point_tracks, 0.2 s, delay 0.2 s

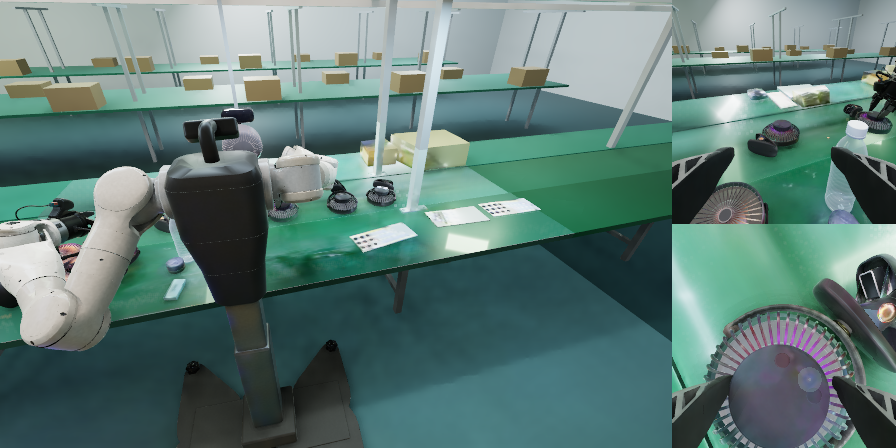R -260 -100 1521, -34 74 58, 23 -53 82, 82. L -742 -26 1000, 13 -30 94, 99 7 -11, 82. Camera 813, 1 -84 -55
0: (288.4, 183.0, 1.451)
1: (278.2, 208.4, 1.479)
2: (286.0, 198.4, 1.562)
10: (67.2, 227.7, 0.886)
11: (117.1, 216.8, 0.994)
12: (87.8, 214.8, 1.005)

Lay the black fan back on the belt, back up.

0: (291.7, 173.7, 1.418)
1: (281.1, 200.0, 1.445)
2: (289.0, 190.2, 1.529)
